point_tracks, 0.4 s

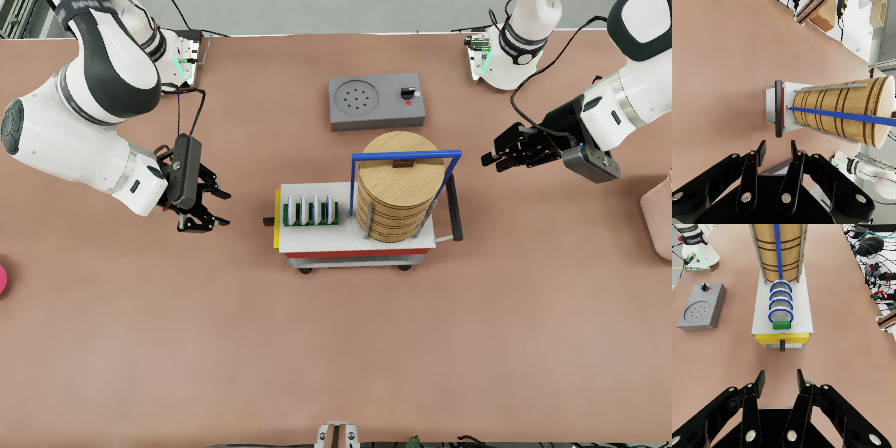R -228 -30 753, 52 27 81, 4 94 -34, 56. L 303 -117 706, -57 30 77, -82 -18 -54, 45. Camera 933, -2 -35 -94
0: (172.6, 188.8, 0.656)
1: (225.6, 192.4, 0.766)
2: (223.1, 226.9, 0.740)
10: (559.2, 131.9, 0.613)
11: (484.1, 158.0, 0.688)
12: (504.3, 167.1, 0.723)

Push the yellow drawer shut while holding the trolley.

0: (169.8, 186.3, 0.654)
1: (223.4, 190.9, 0.764)
2: (220.5, 225.5, 0.737)
10: (561.7, 132.2, 0.612)
11: (486.5, 158.9, 0.687)
12: (507.0, 167.7, 0.722)
